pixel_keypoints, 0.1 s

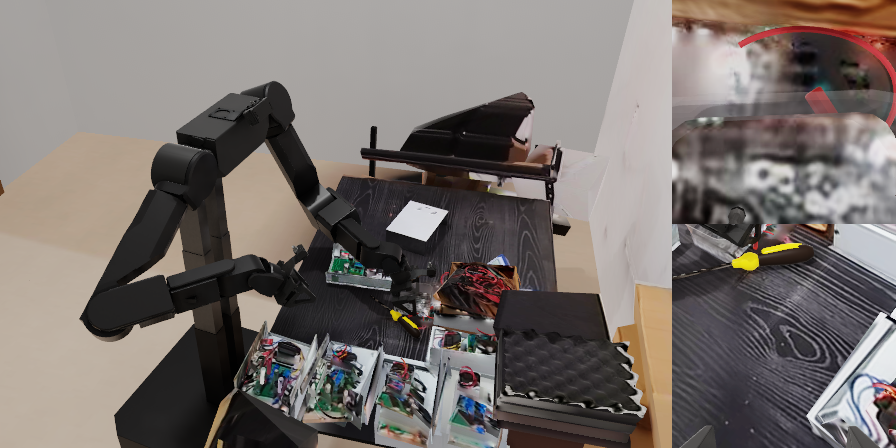R -69 167 1537, 72 34 60, 38 52 -76, 49. L 229 226 1840, 44 78 43, -19 56 -81, 99. Base. Camera 1244, 0 -83 -56

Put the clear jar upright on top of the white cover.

R434580500467588502478616498 L561569500577628509578601491
